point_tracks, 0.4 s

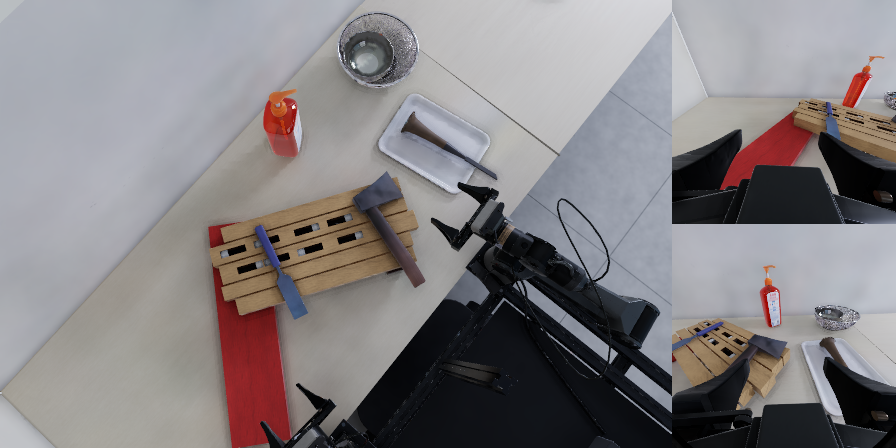R 259 -45 1193, -77 -51 38, 61 -77 20, 100. L -109 383 1093, -69 -63 35, 71 -69 13, 100. Camera 1340, 0 -19 -98
0: (495.6, 231.3, 1.147)
1: (434.1, 224.5, 1.181)
2: (463.7, 184.5, 1.205)
10: (322.6, 452.0, 1.050)
11: (304.3, 385.7, 1.101)
12: (263.0, 428.1, 1.085)

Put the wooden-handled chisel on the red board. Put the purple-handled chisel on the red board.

0: (496.2, 226.5, 1.130)
1: (441.3, 211.2, 1.182)
2: (460.0, 187.9, 1.193)
10: (320.1, 451.2, 1.024)
11: (294.3, 392.7, 1.079)
12: (270.9, 415.6, 1.070)
